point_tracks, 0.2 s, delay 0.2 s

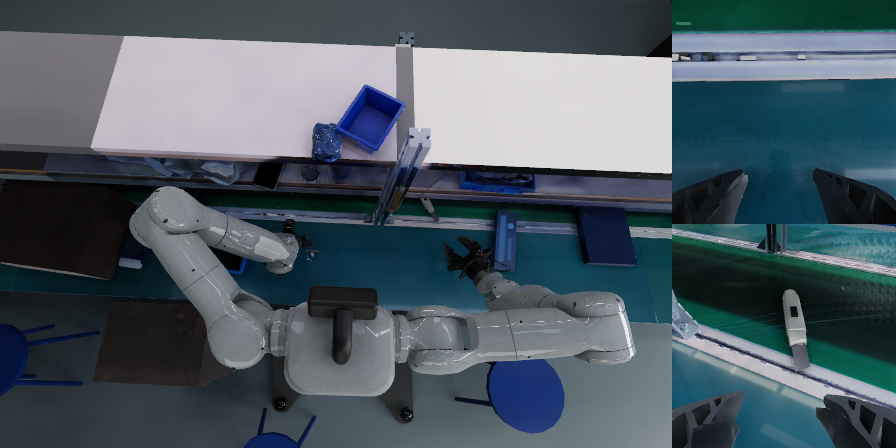R 390 62 1108, -33 -62 72, 93 -36 12, 47. L -147 51 1167, 3 -11 99, 100 6 -2, 38. Camera 1160, 0 -30 -95
0: (475.4, 268.2, 1.022)
1: (443.9, 246.3, 1.104)
2: (461.8, 238.9, 1.112)
10: (288.4, 244.3, 1.048)
11: (302.6, 238.9, 1.166)
12: (286.0, 237.9, 1.168)

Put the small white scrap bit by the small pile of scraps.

0: (475.5, 268.3, 1.023)
1: (443.8, 246.4, 1.104)
2: (461.9, 238.9, 1.112)
10: (261.1, 228.4, 1.072)
11: (275.3, 222.8, 1.190)
12: (263.5, 222.2, 1.191)
